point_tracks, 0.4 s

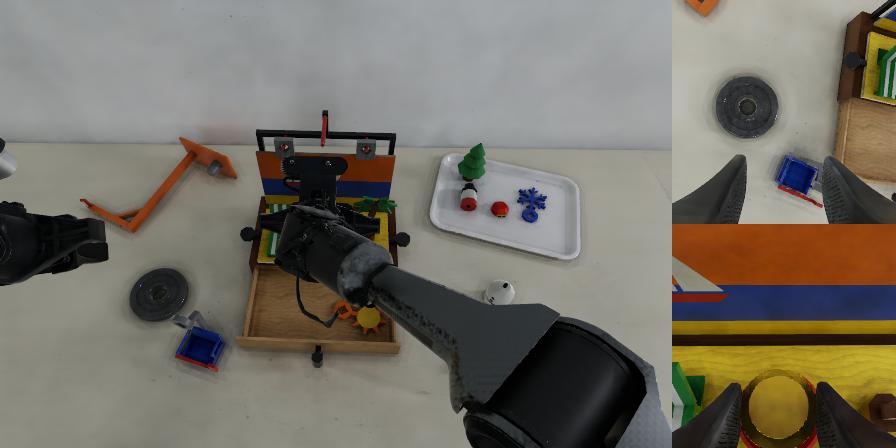R -19 -10 646, 4 -12 99, 100 4 -3, 39. L -285 33 458, 17 16 97, 97 -21 -14, 42. Camera 628, 0 -58 -81
0: (317.0, 227.0, 0.527)
1: (304.5, 216.8, 0.647)
2: (342.5, 218.2, 0.645)
10: (-36.8, 240.9, 0.341)
11: (102.0, 248.3, 0.454)
12: (52.1, 259.6, 0.462)

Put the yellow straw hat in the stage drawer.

0: (313.2, 222.0, 0.503)
1: (302.5, 212.4, 0.623)
2: (338.9, 213.8, 0.621)
10: (-36.7, 240.9, 0.341)
11: (102.6, 248.3, 0.454)
12: (51.6, 259.9, 0.462)
